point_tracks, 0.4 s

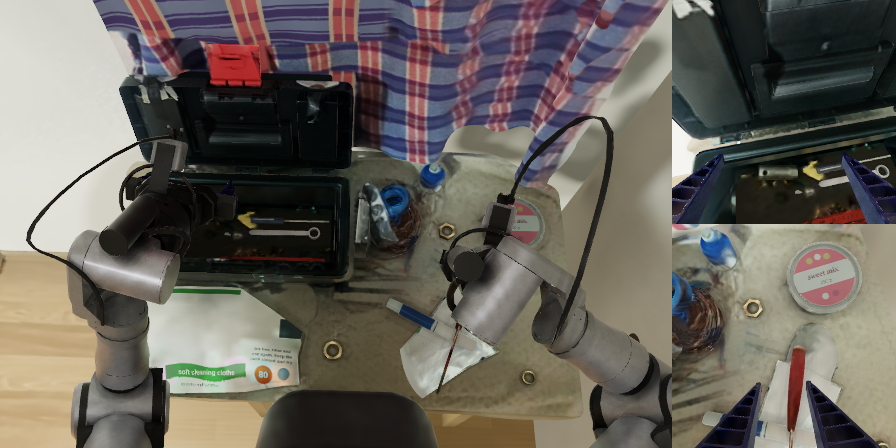R 230 70 1010, 12 -9 99, 96 27 -9, 41. L -224 -74 1001, 15 -49 86, 98 19 -6, 103. Camera 1090, 0 -40 -91
0: (485.0, 280.2, 0.891)
1: (458.3, 261.8, 1.013)
2: (494.5, 272.0, 1.007)
10: (170.5, 213.4, 0.898)
11: (235.2, 185.2, 0.998)
12: (161.8, 171.2, 1.005)

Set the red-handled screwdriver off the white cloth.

0: (483.5, 292.3, 0.912)
1: (454.9, 294.0, 1.033)
2: (489.4, 307.9, 1.024)
